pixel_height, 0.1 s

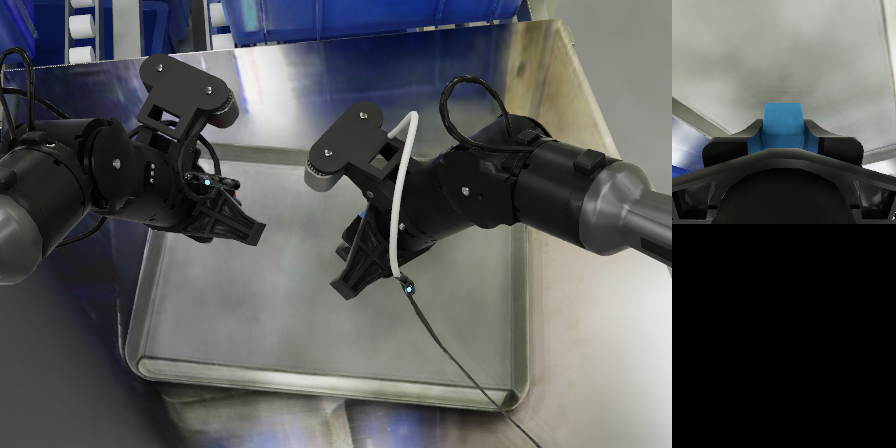R 28 649 378, -37 89 27, -60 -1 -80, 33. L -116 622 400, 24 87 43, -87 0 49, 34. Camera 710, 0 86 52, 100 0 0

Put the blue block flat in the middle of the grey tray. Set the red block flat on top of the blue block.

R333249045500500500467 L183206083500492500466
